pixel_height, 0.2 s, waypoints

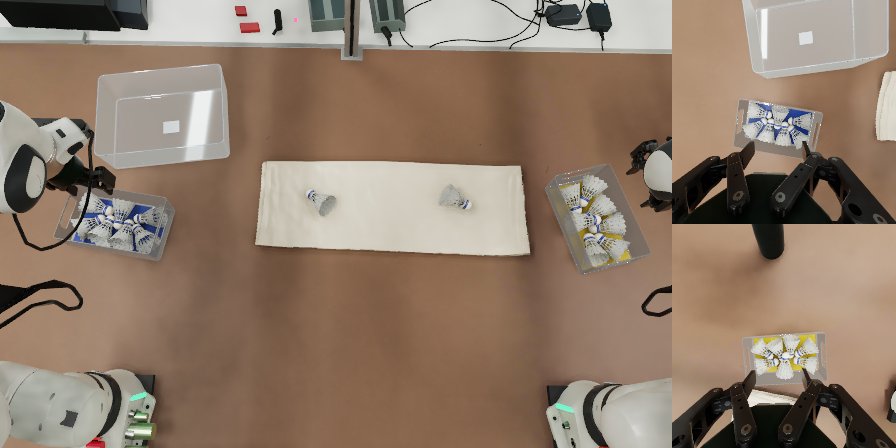R 655 1031 444, 5 100 3, 20 2 -98, 76. L -554 1033 445, 2 100 2, 100 -2 1, 78. Camera 1241, -1 94 33, 100 1 0

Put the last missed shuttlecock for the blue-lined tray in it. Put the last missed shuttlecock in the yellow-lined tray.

R634193215496497505512 L090195213497497502511
